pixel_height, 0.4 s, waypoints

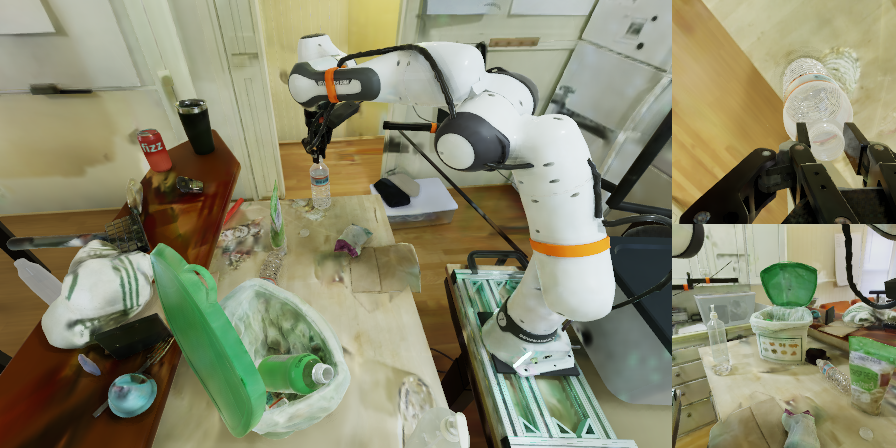R -54 528 880, 1 100 -1, -54 0 -84, 32. Camera 727, 0 68 73, 100 0 0

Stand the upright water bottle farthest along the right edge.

R319159196501499501520
